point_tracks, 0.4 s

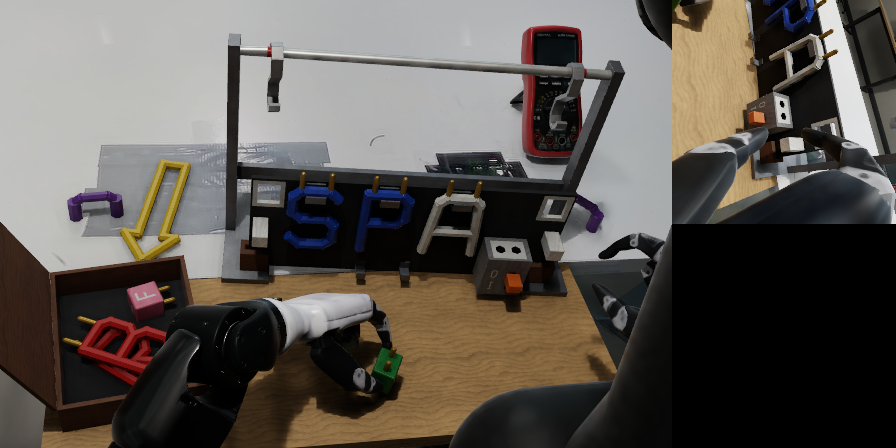R 259 47 805, -71 -17 68, 17 -98 -7, 25, tips -6 89 168, -6 138 177, -16 96 119, -34 97 119, -51 98 109. L 48 151 843, 53 72 46, 33 -67 67, 31, tips -14 92 170, -15 148 177, 1 103 122, 22 107 121, 38 110 118. Camera 719, 10 -71 -70
0: (727.9, 300.9, 0.723)
1: (596.5, 294.3, 0.806)
2: (605.4, 249.7, 0.803)
3: (-0.006, 0.089, 0.168)
4: (-0.006, 0.138, 0.177)
5: (-0.016, 0.096, 0.119)
6: (-0.034, 0.097, 0.119)
7: (-0.051, 0.098, 0.109)
10: (320.4, 291.5, 0.788)
11: (390.1, 352.0, 0.860)
12: (375.6, 391.1, 0.826)
13: (-0.014, 0.092, 0.170)
14: (-0.015, 0.148, 0.177)
15: (0.001, 0.103, 0.122)
16: (0.022, 0.107, 0.121)
17: (0.038, 0.110, 0.118)

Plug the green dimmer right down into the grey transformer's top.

0: (728.0, 300.9, 0.723)
1: (596.2, 296.3, 0.806)
2: (606.0, 247.5, 0.803)
3: (-0.006, 0.090, 0.168)
10: (385.0, 283.3, 0.767)
11: (410.5, 351.4, 0.854)
12: (400.5, 365.8, 0.844)
